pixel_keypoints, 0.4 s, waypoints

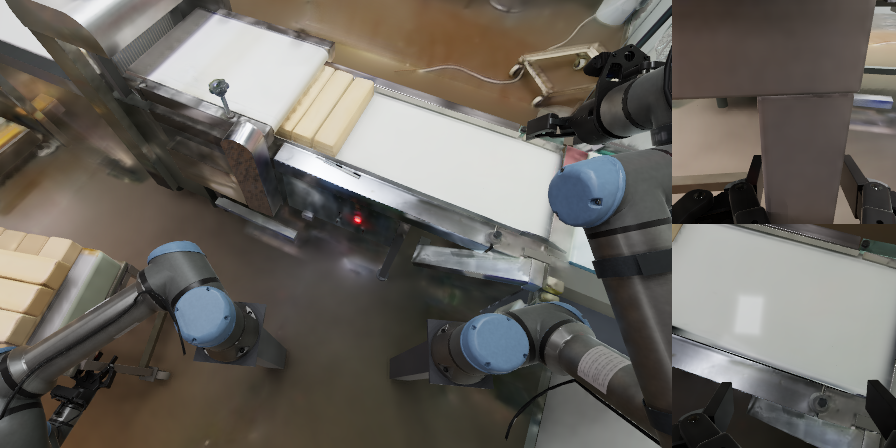R 431 -172 652, 3 -4 100, 99 10 -2, 88. L -830 481 1180, 20 -71 68, 98 20 -8, 53. Camera 920, 2 -46 -89

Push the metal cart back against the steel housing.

R759348500685369500742376500 L256744506288696504272690504
